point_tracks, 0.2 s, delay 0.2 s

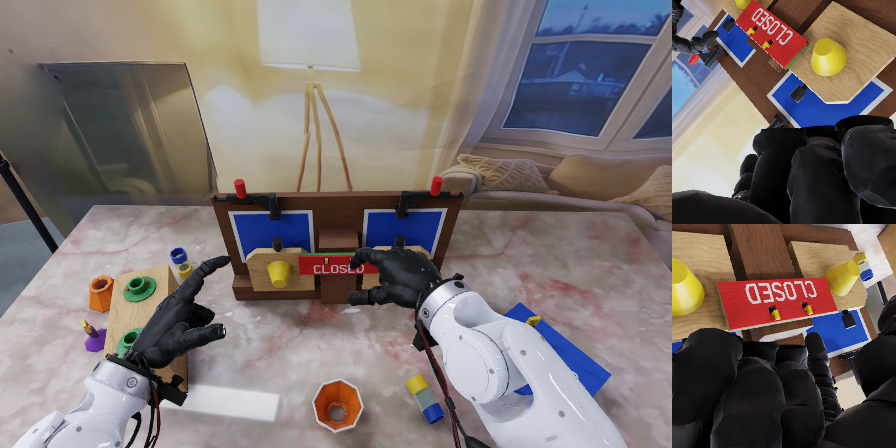R 39 100 605, -85 31 42, -10 69 -72, 46, tips -25 -124 182, -21 -181 187, -18 -134 104, -4 -136 98, 14 -135 95. L -158 131 559, 97 -23 5, -19 -68 71, 94, tips -46 91 195, -37 213 188, 1 131 108, 14 131 99, 30 132 94. Camera 723, 0 -71 -70
0: (429.0, 264.8, 0.555)
1: (360.7, 268.5, 0.629)
2: (358.6, 300.7, 0.581)
3: (-0.025, -0.124, 0.182)
4: (-0.021, -0.181, 0.187)
5: (-0.018, -0.134, 0.104)
6: (-0.004, -0.136, 0.098)
7: (0.014, -0.135, 0.095)
10: (155.0, 328.5, 0.553)
11: (233.1, 280.2, 0.599)
12: (232.6, 343.3, 0.518)
13: (-0.046, 0.091, 0.195)
14: (-0.037, 0.213, 0.188)
15: (0.001, 0.131, 0.108)
16: (0.014, 0.131, 0.099)
17: (0.030, 0.132, 0.094)

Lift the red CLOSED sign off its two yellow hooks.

0: (402.3, 231.5, 0.558)
1: (343.2, 252.6, 0.632)
2: (342.1, 272.8, 0.600)
3: (-0.017, -0.132, 0.179)
4: (-0.014, -0.172, 0.183)
10: (111.4, 320.6, 0.529)
11: (194.5, 268.6, 0.585)
12: (195.4, 330.2, 0.506)
